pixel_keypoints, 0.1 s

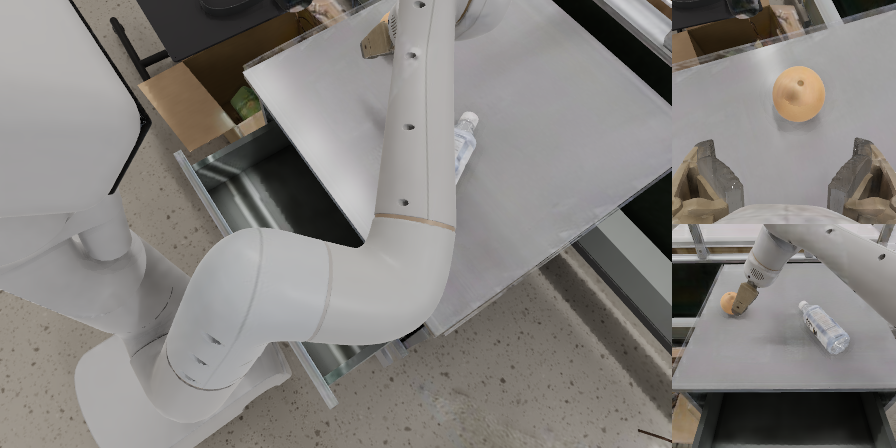R 113 -317 766, -10 -19 98, 97 -24 5, 121. Camera 685, 0 -36 -93

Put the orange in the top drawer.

R588184515530225512603201513
